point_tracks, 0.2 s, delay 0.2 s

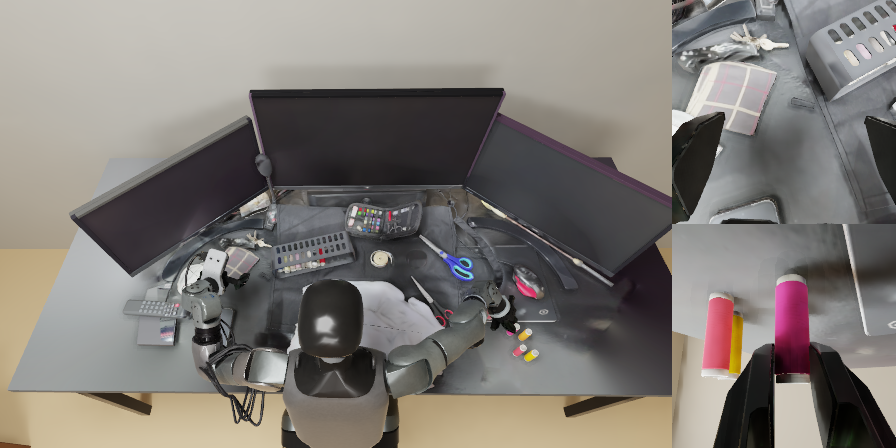R 499 288 1096, 63 66 42, 46 -75 48, 16. L -280 128 1070, 30 -25 92, 94 26 -23, 82. Camera 1130, -1 -55 -83
0: (494.8, 302.6, 1.046)
1: (513.1, 332.9, 1.087)
2: (516.1, 321.7, 1.104)
10: (206.9, 288.9, 0.959)
11: (249.9, 276.5, 1.058)
12: (217.2, 265.8, 1.082)

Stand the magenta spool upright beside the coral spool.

0: (494.2, 303.5, 1.051)
1: (513.1, 330.8, 1.096)
2: (514.8, 324.6, 1.106)
10: (206.9, 288.9, 0.959)
11: (249.8, 276.5, 1.058)
12: (217.1, 265.7, 1.081)
